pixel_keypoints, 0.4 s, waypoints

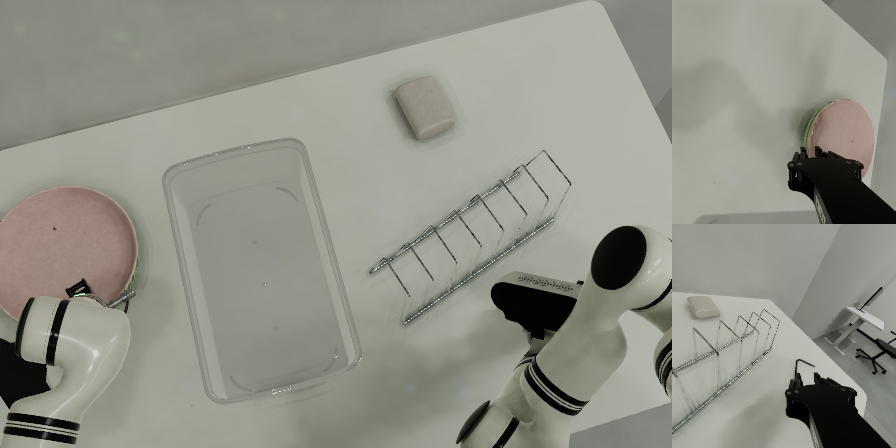R 321 89 983, 51 -36 78, 86 17 -48, 28. L -302 113 1002, -21 5 98, -53 -85 -7, 21. Camera 1022, 0 -35 -94

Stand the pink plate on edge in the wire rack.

R787669466752592478797587487 L254640503260621504269640502
